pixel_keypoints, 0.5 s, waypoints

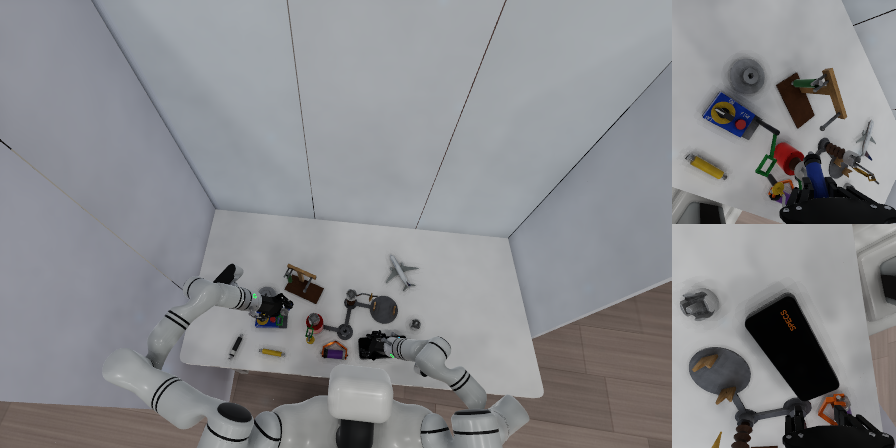R 101 386 1226, -44 20 88, -45 80 -41, 45. L -154 258 1161, 51 30 81, 69 -69 -19, 21. Camera 1349, -1 -46 -89

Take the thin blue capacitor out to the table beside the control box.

R537685501517669498512703492 L381627514411617522406620522
